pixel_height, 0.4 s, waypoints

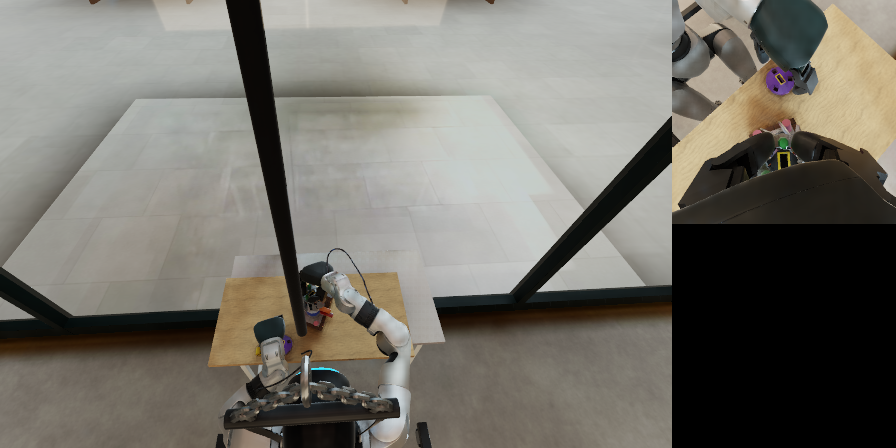R -74 809 426, -38 86 -34, -74 -6 67, 15, tips -25 68 123, -25 90 121, -58 39 54. L -152 934 342, 17 98 4, -6 -3 100, 67, tips 18 38 127, 19 113 127, 46 35 50. Camera 1056, 1 75 66, 100 -1 0

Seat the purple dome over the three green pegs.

R307295252501500501510t500499500i500501500 L283342116502525524506t500501500
